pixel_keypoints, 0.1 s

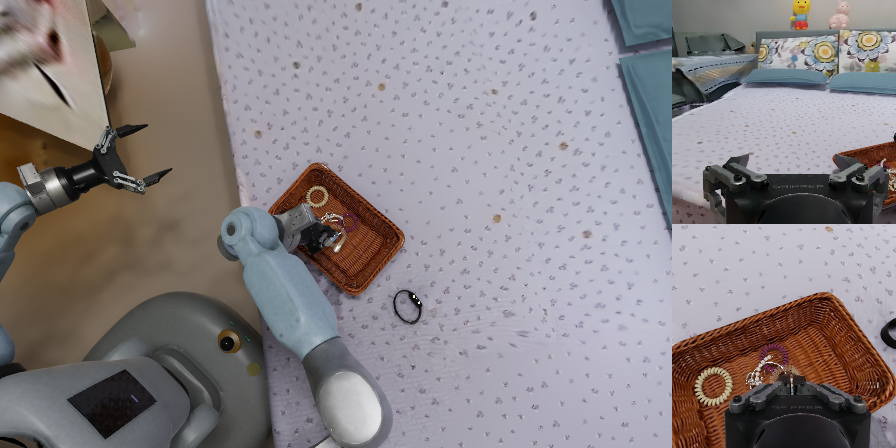R -6 20 1095, 50 1 87, 38 90 -23, 4. L -353 -156 948, 83 -44 35, 50 86 -11, 104. Camera 1166, 0 -13 -99

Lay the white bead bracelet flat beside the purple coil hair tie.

R474517499500510499503521501
